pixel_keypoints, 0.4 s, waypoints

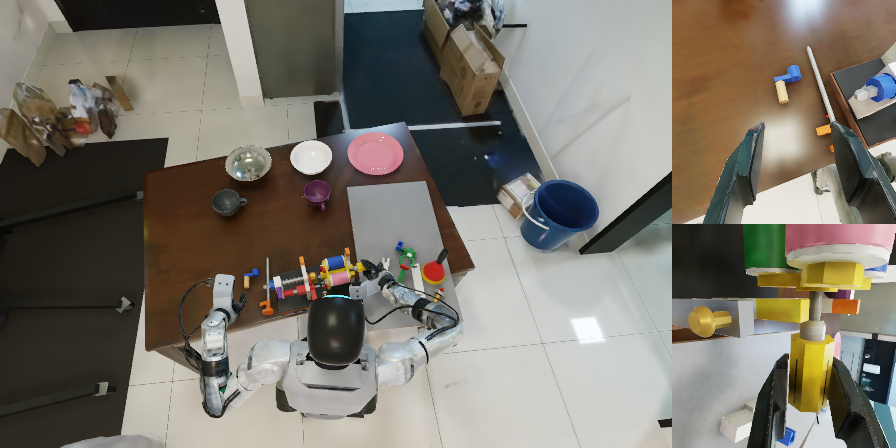R 89 134 1254, -53 -40 75, -8 -85 -52, 27. L -292 204 1139, 11 -35 93, 99 11 -7, 49. Camera 1235, 0 -51 -86

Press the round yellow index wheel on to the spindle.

R550594507528573506527559511 L385640500413607500388602500
